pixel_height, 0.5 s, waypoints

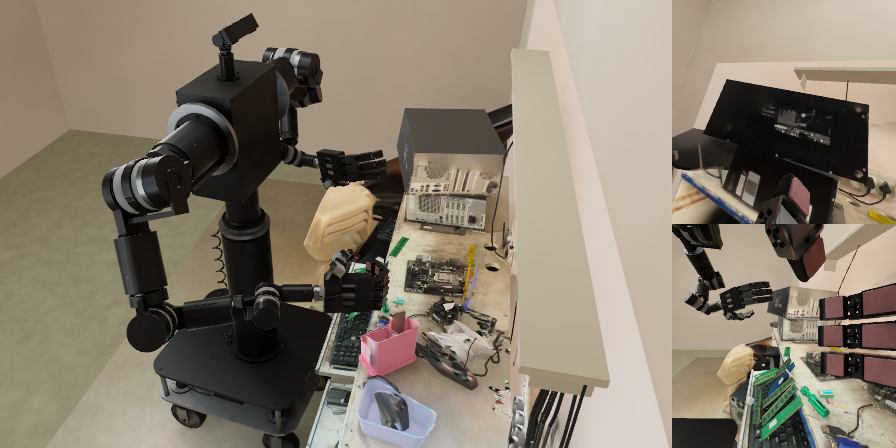R 79 1084 1386, 54 -61 58, 62 75 20, 45, tips -24 92 161, -29 136 164, -34 159 141, -32 178 114. L 115 1119 2023, 74 60 -30, -56 80 20, 122, tips -34 -91 164, 70 -223 214, 64 -250 188, 62 -267 155. Camera 1323, 0 56 83, 100 0 0

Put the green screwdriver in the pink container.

R368267205435483472499t501500499i500501501m500500500r500500500 Lt500500500i500500500m500500500r500500500
